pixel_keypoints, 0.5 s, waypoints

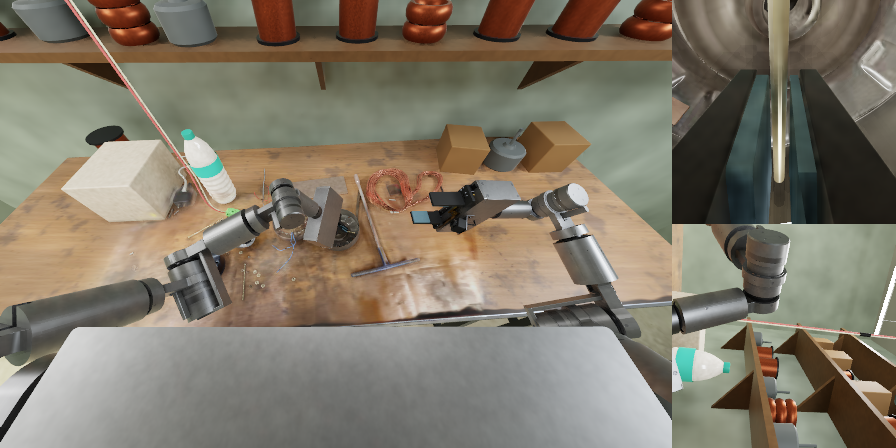R 191 -32 459, -98 1 -19, 17 -43 -88, 68. L 19 17 689, 47 32 82, 21 -95 24, 4. Base. Head 0 54. Camera 633, -1 -58 -82

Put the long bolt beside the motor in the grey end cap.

R638478500579492500602461500 L486489500508498504504518497 B500500500 E500500
